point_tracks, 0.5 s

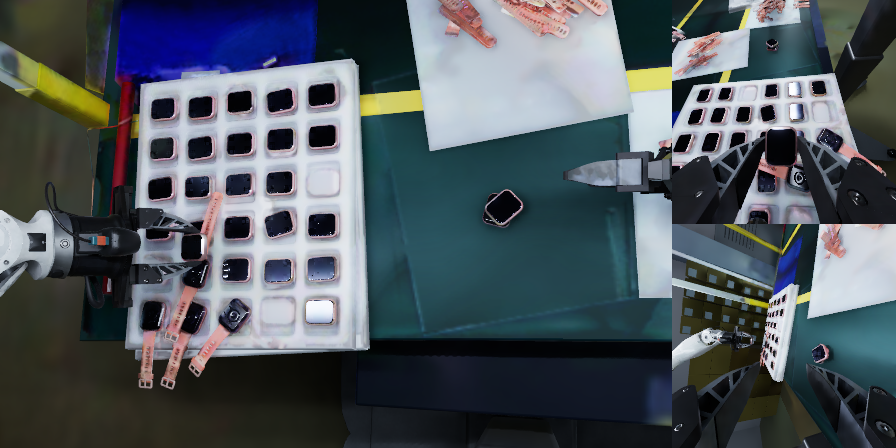R 277 -47 714, -79 -1 61, 61 -2 79, 55. L -193 30 848, 78 5 62, 2 100 -10, 36. Camera 893, -27 -19 -94
0: (711.9, 178.0, 0.641)
1: (576.6, 180.5, 0.684)
2: (596.8, 182.7, 0.744)
10: (95.8, 244.5, 0.773)
11: (188.3, 268.7, 0.845)
12: (188.6, 225.9, 0.850)

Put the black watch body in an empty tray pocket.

0: (763.3, 173.7, 0.624)
1: (623.4, 184.9, 0.695)
2: (656.9, 185.6, 0.741)
10: (72.2, 259.3, 0.832)
11: (143.0, 285.4, 0.928)
12: (144.9, 253.9, 0.936)
